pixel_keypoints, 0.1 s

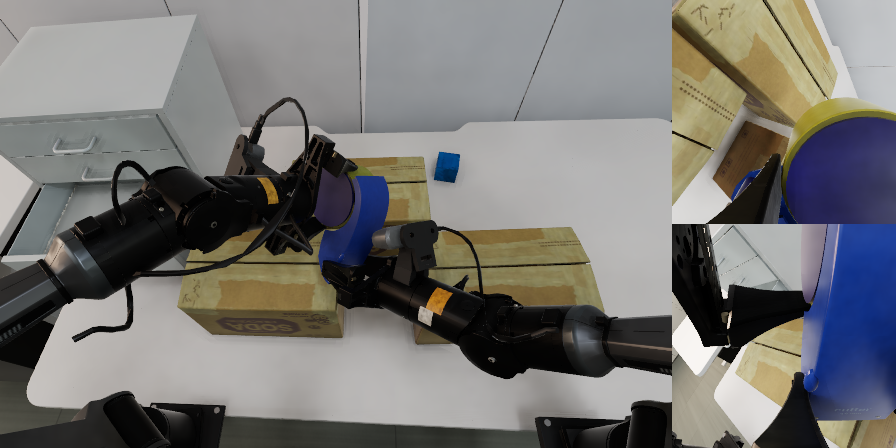R 14 58 523, -71 -25 66, 70 -9 71, 58. L -7 -40 502, 57 -12 81, 42 -81 -41, 87. Camera 705, -8 -53 -84

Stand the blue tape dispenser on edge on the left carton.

R583610500501565529519558473 L432465500506422515484489486
